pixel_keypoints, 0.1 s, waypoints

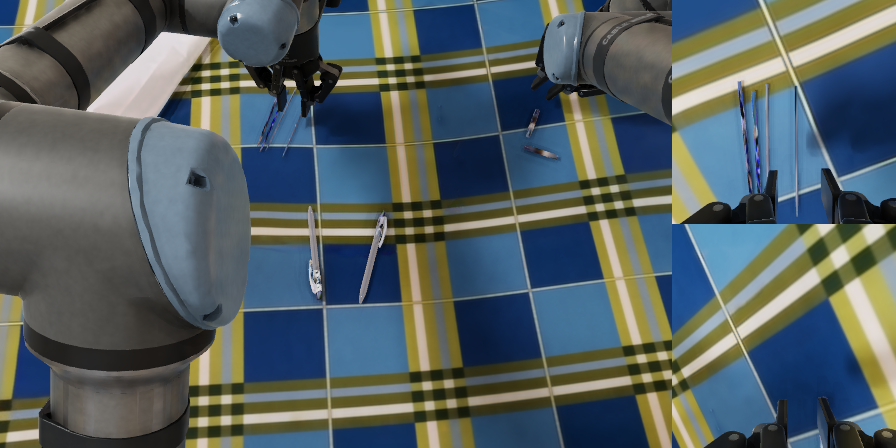R 305 -200 1055, -39 33 86, 83 53 18, 24. L -60 -171 1038, -1 52 85, 95 27 -16, 33. Camera 844, 1 -52 -86

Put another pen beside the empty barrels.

R775230496701278494720304496 L454225494475324495442311495
